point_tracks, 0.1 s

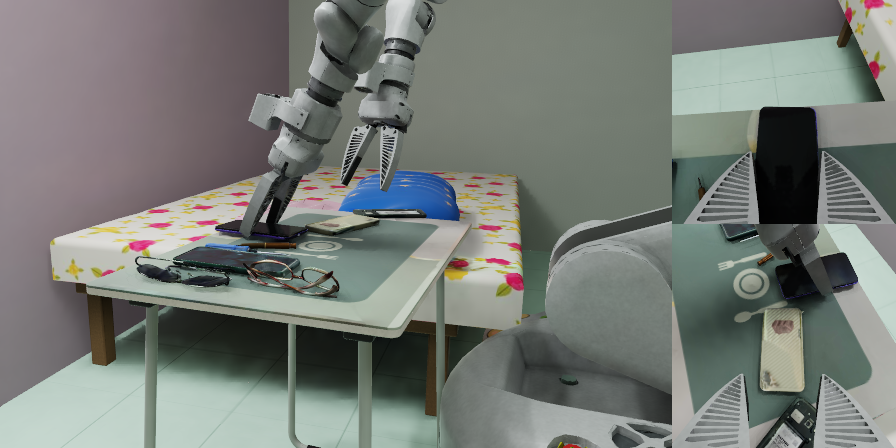R 54 -81 1125, -26 96 -8, -75 -15 64, 82. L -128 -2 1030, -44 81 38, 42 -20 89, 73. Camera 235, 1 -98 -21
0: (381.4, 119.8, 1.135)
1: (387.0, 183.7, 1.093)
2: (344.1, 178.0, 1.158)
10: (289.5, 162.8, 0.984)
11: (274.5, 217.6, 1.071)
12: (245.9, 228.2, 0.989)

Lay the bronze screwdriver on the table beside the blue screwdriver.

0: (381.6, 119.8, 1.135)
1: (387.2, 183.8, 1.092)
2: (344.1, 178.0, 1.158)
10: (289.0, 164.1, 0.984)
11: (270.4, 220.0, 1.061)
12: (248.9, 228.0, 0.999)
